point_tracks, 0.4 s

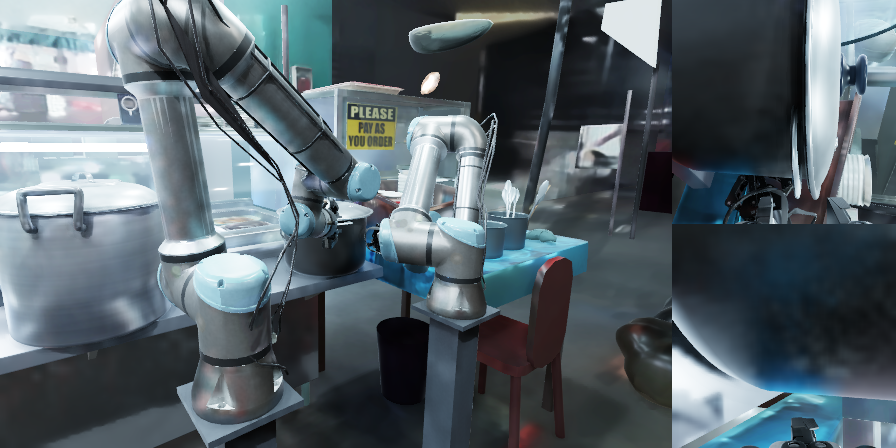R 131 78 1435, -56 27 79, -22 -96 17, 0. L 4 0 1115, 29 2 96, 4 -100 0, 36. Camera 429, 0 -98 -20
0: (392.6, 237.1, 1.340)
1: (371.7, 247.4, 1.433)
2: (370.4, 242.2, 1.437)
10: (323.8, 223.1, 1.001)
11: (337.6, 214.2, 1.115)
12: (336.8, 233.5, 1.115)

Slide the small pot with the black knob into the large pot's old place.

0: (393.0, 237.4, 1.341)
1: (371.3, 246.7, 1.433)
2: (370.2, 241.5, 1.436)
10: (326.8, 224.4, 1.004)
11: (339.2, 215.5, 1.120)
12: (338.0, 234.6, 1.120)
